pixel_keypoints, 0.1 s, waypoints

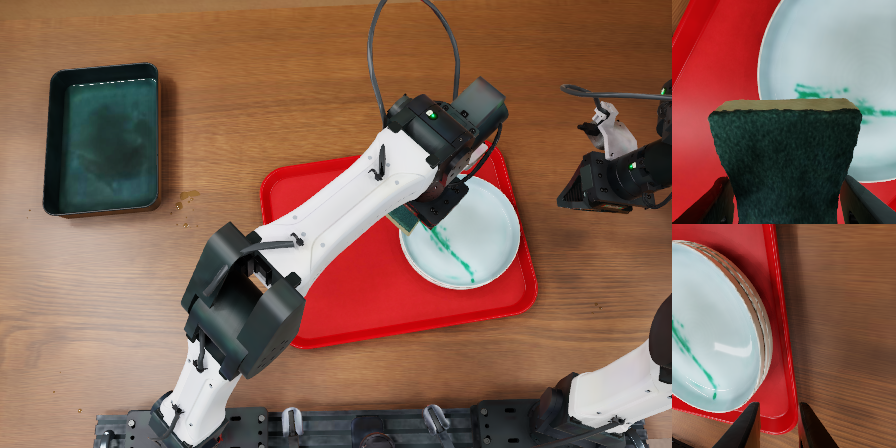R 336 -34 806, -38 26 89, 92 9 37, 20. L 117 -40 797, 9 17 98, 71 68 -19, 52. Camera 888, -1 -30 -95

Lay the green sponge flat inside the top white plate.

R807421500723462499746467501 L624446507633506503602454506
